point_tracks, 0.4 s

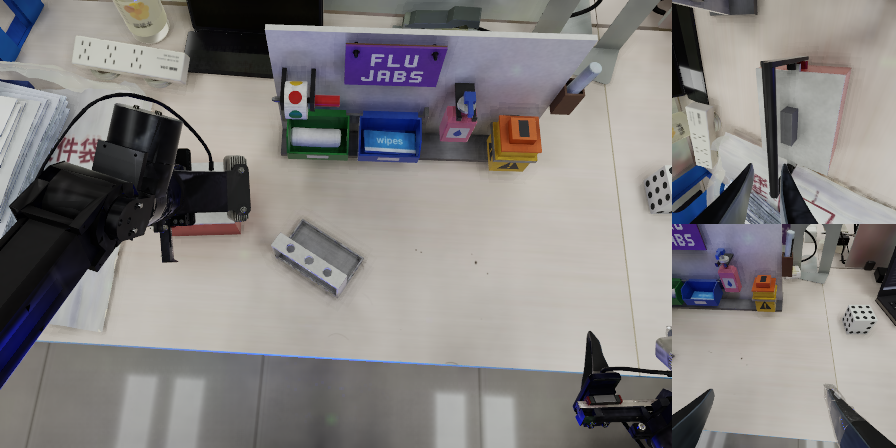R 306 122 542, -3 -67 74, 100 -3 1, 83. L -201 -52 674, -2 -18 98, 3 98 18, 20. Camera 759, 1 -31 -95
0: (696.4, 458.6, 0.453)
1: (583.9, 343.8, 0.542)
2: (683.2, 340.4, 0.543)
10: (148.2, 194.7, 0.556)
11: (180.3, 199.1, 0.677)
12: (177.7, 167.6, 0.670)

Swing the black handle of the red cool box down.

0: (696.5, 458.5, 0.453)
1: (583.6, 343.8, 0.541)
2: (683.6, 340.4, 0.543)
10: (158.8, 191.2, 0.591)
11: (187.8, 196.7, 0.713)
12: (185.5, 166.7, 0.706)
